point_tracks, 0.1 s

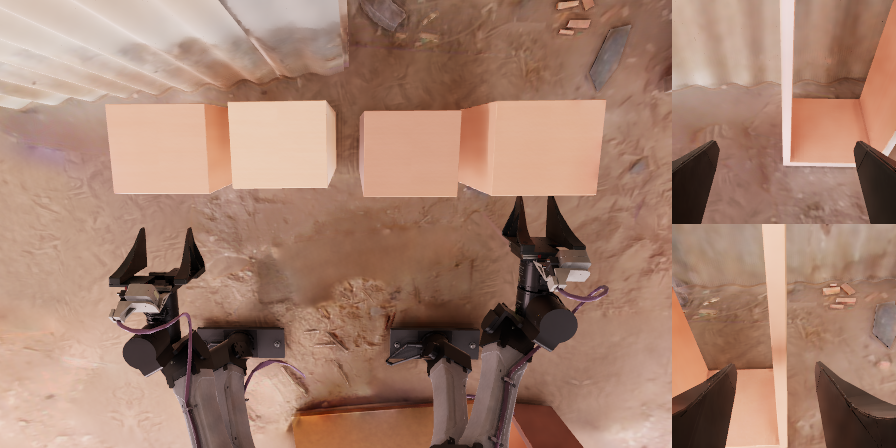R 346 -40 769, 1 -98 -22, 100 1 -4, 50. L -320 21 830, -1 -98 -20, 100 0 -5, 87. Camera 999, -3 20 -98
0: (528.9, 267.2, 0.796)
1: (515.5, 200.7, 0.771)
2: (556.6, 201.2, 0.768)
10: (169.8, 296.1, 0.854)
11: (192.6, 235.3, 0.828)
12: (136.6, 235.0, 0.833)

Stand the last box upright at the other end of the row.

0: (527.6, 276.6, 0.804)
1: (506.3, 210.9, 0.782)
2: (560.0, 211.1, 0.779)
10: (169.8, 296.0, 0.854)
11: (192.7, 235.2, 0.828)
12: (136.5, 234.9, 0.833)
